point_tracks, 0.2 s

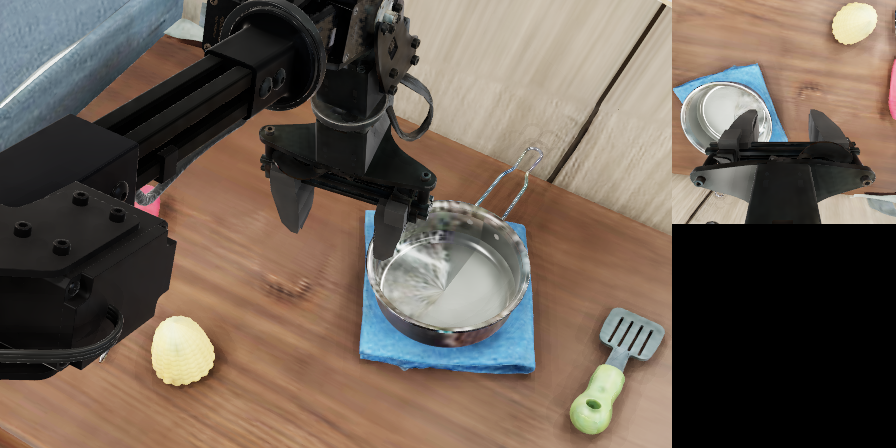R 4 -4 649, -2 62 78, -93 -29 21, 45. Camera 579, 0 -62 -78
0: (348.2, 66.3, 0.555)
1: (394.9, 234.0, 0.642)
2: (291.3, 201.7, 0.656)

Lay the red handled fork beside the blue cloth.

0: (264.4, 56.0, 0.563)
1: (325.3, 219.4, 0.651)
2: (220.9, 192.5, 0.663)
